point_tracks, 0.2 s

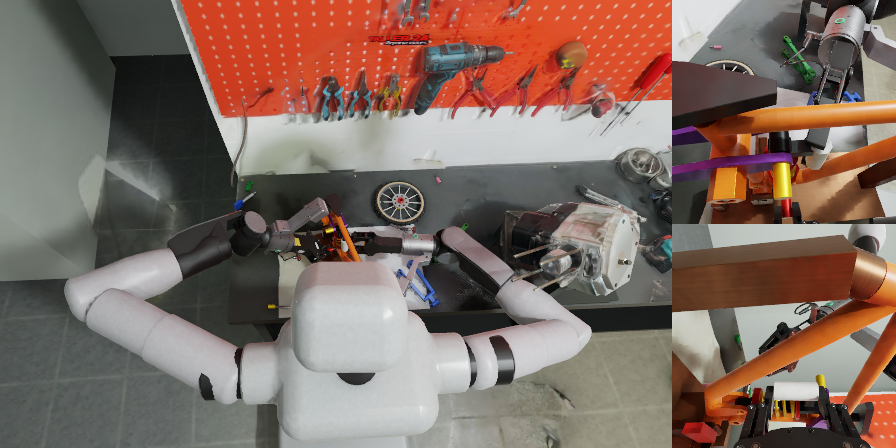R 33 50 1078, -100 -5 8, -4 -55 -83, 45. L -29 71 1128, 66 20 73, 32 80 -51, 10. Camera 1152, 1 -47 -88
0: (394.6, 245.5, 1.068)
1: (348.7, 249.2, 1.105)
2: (348.2, 236.5, 1.050)
10: (293.2, 242.8, 1.041)
11: (327.1, 254.6, 1.120)
12: (323.7, 245.4, 1.136)

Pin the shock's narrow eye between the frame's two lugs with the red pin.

0: (394.6, 245.4, 1.068)
1: (348.6, 247.9, 1.099)
2: (348.3, 238.0, 1.056)
10: (294.6, 242.1, 1.042)
11: (327.8, 252.5, 1.124)
12: (325.5, 246.5, 1.134)
